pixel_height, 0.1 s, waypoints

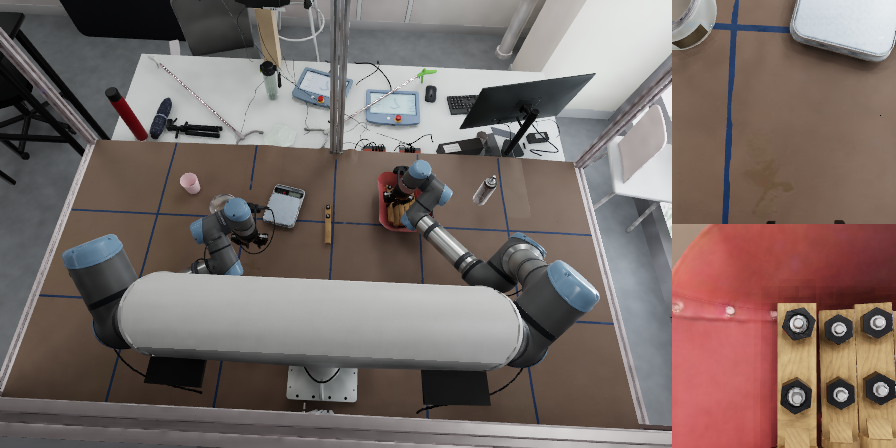R 272 1552 818, -24 97 0, 97 24 -1, 27. L -298 1419 564, 0 100 0, 100 0 -1, 42. Camera 1609, 1 91 42, 100 -2 0

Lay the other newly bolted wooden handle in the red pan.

R391204065500500500508 L253245190500500500499
